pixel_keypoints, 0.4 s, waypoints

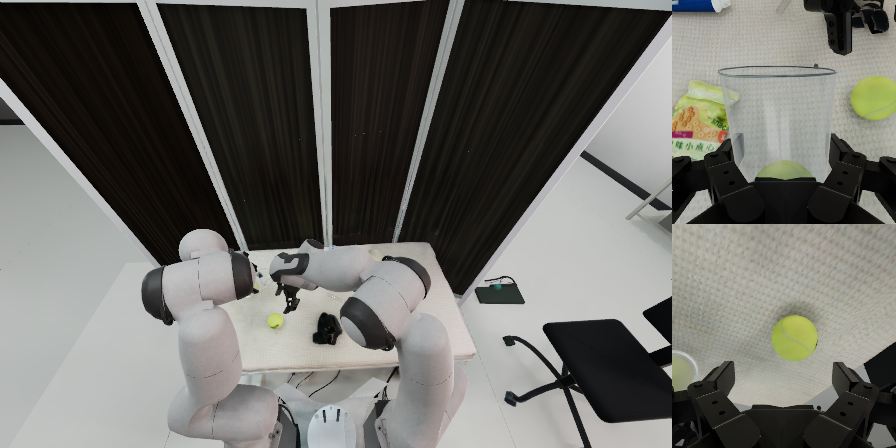R -225 327 1049, -46 78 42, 50 62 -60, 85. L -346 264 1126, 60 58 56, -2 70 -71, 71. Camera 1097, 1 -71 -71

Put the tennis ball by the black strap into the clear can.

R457593500442610498453639501 L401569500421596513424581488
